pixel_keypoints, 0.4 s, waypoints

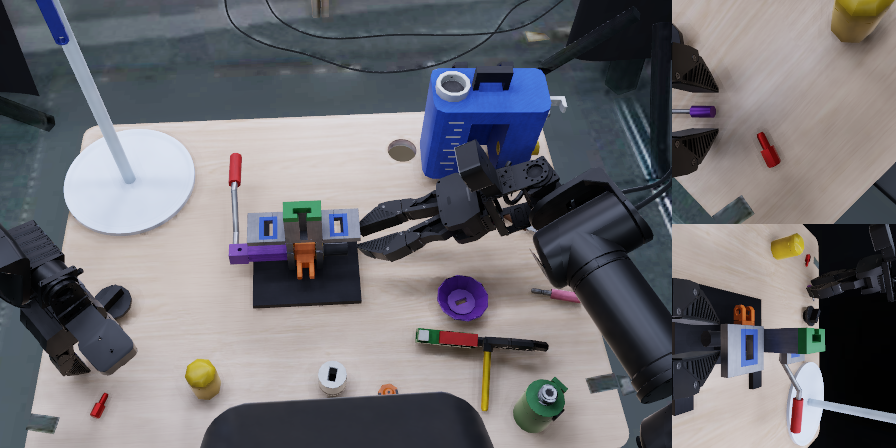R 46 20 975, -88 29 38, -5 -84 54, 26. L -337 179 937, -6 48 88, -71 60 -38, 35. Camera 906, 0 -54 -84

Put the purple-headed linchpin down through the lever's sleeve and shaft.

R609484500532544499530499501 L237650504254702510266688496
